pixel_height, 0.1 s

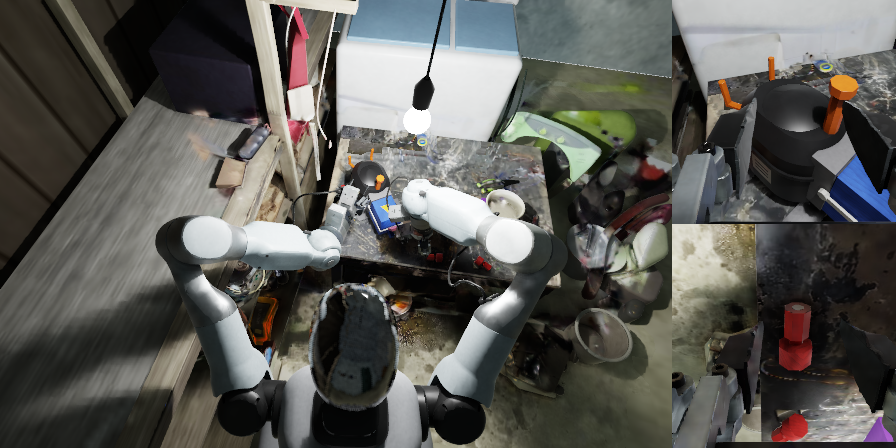R 287 1132 587, 23 97 -3, 11 0 99, 46. L 67 954 723, 37 26 89, 91 8 -40, 51. Camera 1188, -1 85 52, 100 1 0

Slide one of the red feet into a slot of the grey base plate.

R426251055499500499500 L371190194508500499499
